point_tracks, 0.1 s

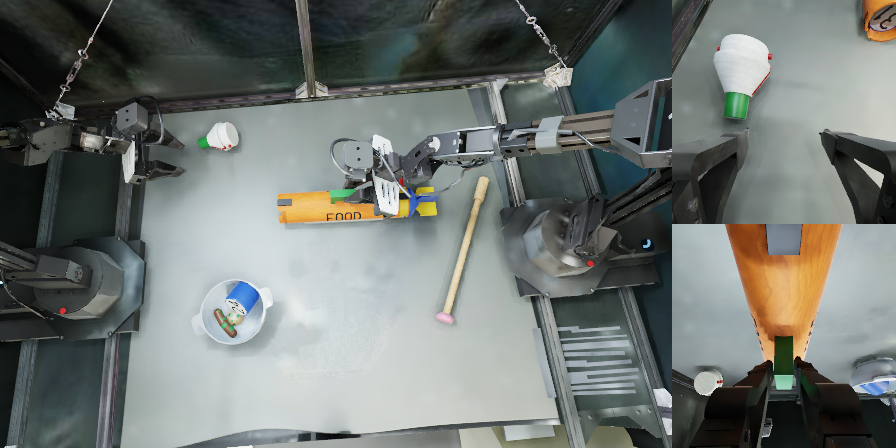R 24 -59 806, -67 27 69, 5 94 -33, 16. L -339 -144 876, 76 9 64, 22 90 -39, 58. Camera 835, -1 -32 -95
0: (394.5, 172.9, 0.723)
1: (347.4, 186.3, 0.811)
2: (348.5, 203.0, 0.800)
10: (118.1, 145.8, 0.799)
11: (180.7, 172.9, 0.861)
12: (178.3, 143.0, 0.891)

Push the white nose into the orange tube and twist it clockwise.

0: (394.4, 172.9, 0.723)
1: (347.6, 190.0, 0.809)
2: (348.2, 199.2, 0.802)
10: (116.9, 136.5, 0.817)
11: (179.4, 162.1, 0.873)
12: (177.8, 132.3, 0.901)
